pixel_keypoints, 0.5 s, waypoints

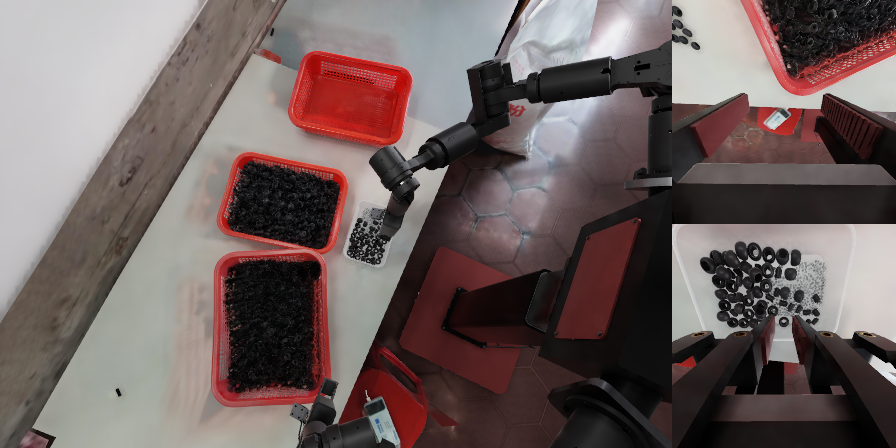R 142 16 1219, 0 24 97, 31 -92 23, 22. L -41 424 988, -3 22 98, 39 -90 21, 86. Camera 1245, 0 -24 -97

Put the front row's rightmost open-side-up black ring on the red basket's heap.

R555495509547523507552498509 L481792501
